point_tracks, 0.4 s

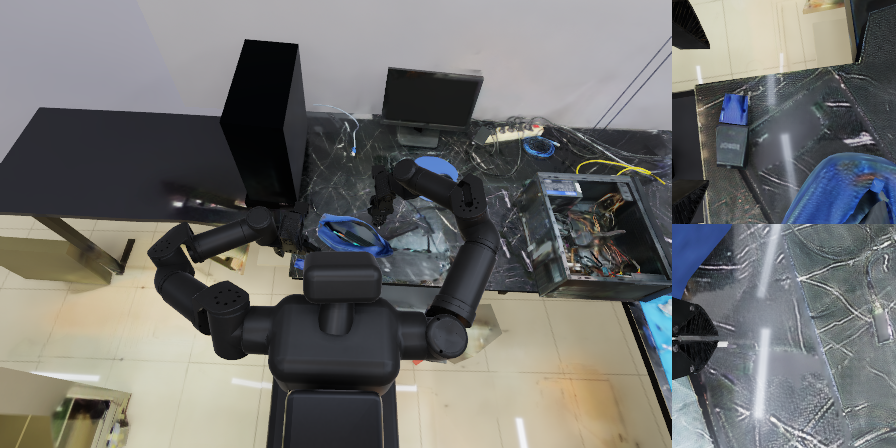R 161 -6 1328, -1 46 89, 100 -6 4, 5. L -127 121 1244, 1 45 89, 99 15 -9, 108. Camera 1212, 1 -50 -87
0: (383.0, 206.3, 1.221)
1: (375.6, 222.6, 1.327)
2: (382.2, 222.2, 1.328)
10: (296.0, 245.0, 1.136)
11: (317.7, 261.5, 1.238)
12: (282.1, 255.7, 1.249)

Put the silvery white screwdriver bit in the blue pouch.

0: (382.1, 199.1, 1.169)
1: (374.9, 217.1, 1.274)
2: (379.9, 215.4, 1.278)
10: (298.0, 243.2, 1.142)
11: (318.7, 261.7, 1.240)
12: (283.2, 255.9, 1.251)
